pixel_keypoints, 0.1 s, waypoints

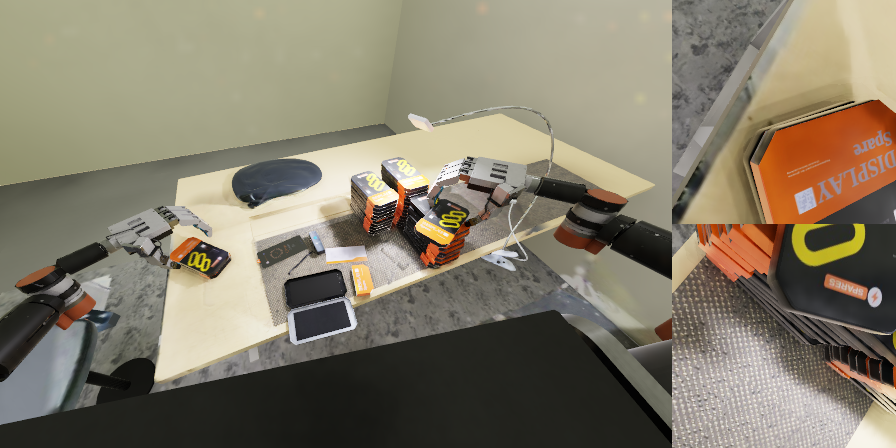R 365 -36 678, -1 67 74, 42 68 -60, 91, tips -100 -48 145, -132 -158 144, -104 -175 142, -75 -190 139. L -500 92 744, 0 67 75, 13 -74 66, 112, tips -103 45 145, -138 176 141, -110 194 139, -78 205 138. Base. Head -11 49. Camera 648, 0 -68 -74

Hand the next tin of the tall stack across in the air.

R641433500611467493634498507t501501500m503504500r512519499 L324501482358513489331566479t500500500i500499500m500499500r500499500 B500500500 E500499
